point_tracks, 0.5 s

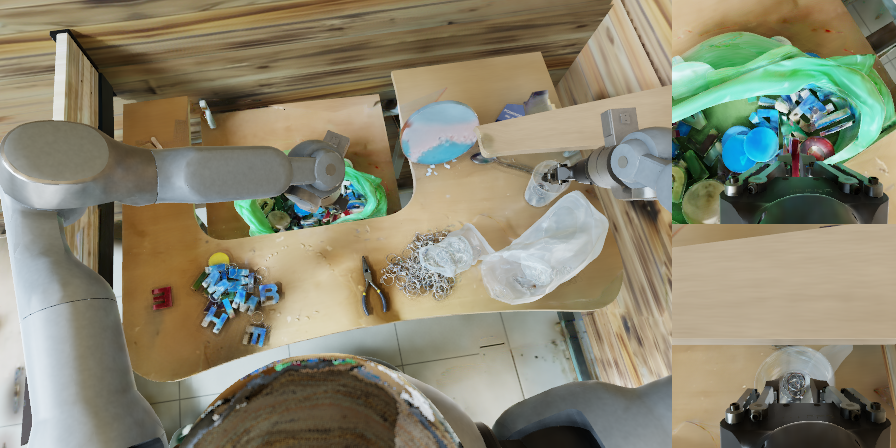R 462 -99 952, -3 0 100, 100 -8 3, 31. L -13 -34 1000, 7 19 98, 92 37 -13, 10. Camera 1001, 0 -34 -94
0: (584.9, 171.3, 0.832)
1: (540.2, 178.7, 0.951)
2: (563.7, 176.9, 0.952)
10: (325.1, 195.7, 0.882)
11: (336.1, 211.3, 0.998)
12: (324.1, 206.5, 1.002)

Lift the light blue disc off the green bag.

0: (559.0, 173.0, 0.772)
1: (514.7, 180.6, 0.891)
2: (539.8, 178.6, 0.893)
10: (318.4, 187.1, 0.810)
11: (328.6, 203.8, 0.926)
12: (319.9, 200.3, 0.929)
